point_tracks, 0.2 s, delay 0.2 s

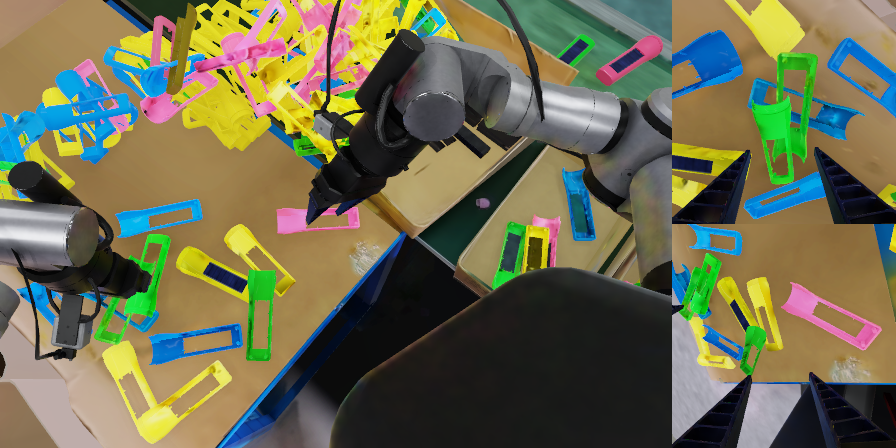R -18 -16 719, -50 45 74, 73 -22 64, 61. L -355 105 740, -9 39 92, -99 -17 -3, 65. Camera 878, 0 -35 -94
0: (365.7, 174.3, 0.631)
1: (305.2, 219.6, 0.693)
2: (343.0, 209.1, 0.745)
10: (92.6, 265.0, 0.630)
11: (96.8, 282.8, 0.739)
12: (147.7, 291.1, 0.741)

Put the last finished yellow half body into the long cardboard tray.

0: (284.1, 237.1, 0.643)
1: (246.1, 272.4, 0.728)
2: (278.0, 238.1, 0.767)
10: (65.9, 291.7, 0.581)
11: (90.4, 286.3, 0.703)
12: (131.7, 316.9, 0.690)
